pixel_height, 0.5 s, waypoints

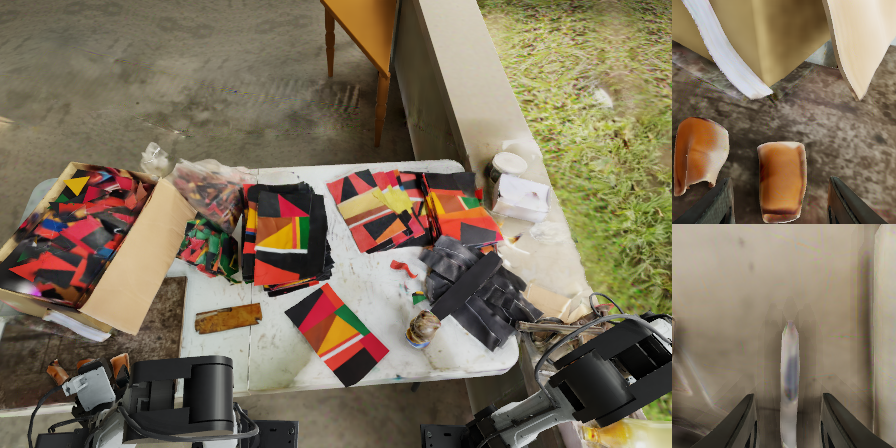R 532 947 246, -6 100 1, -16 0 -99, 32. L -450 891 234, -36 45 82, 91 -1 40, 46. Camera 970, 0 83 56, 100 0 0

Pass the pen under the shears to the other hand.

R583380017500498503499 L111376083500500500501
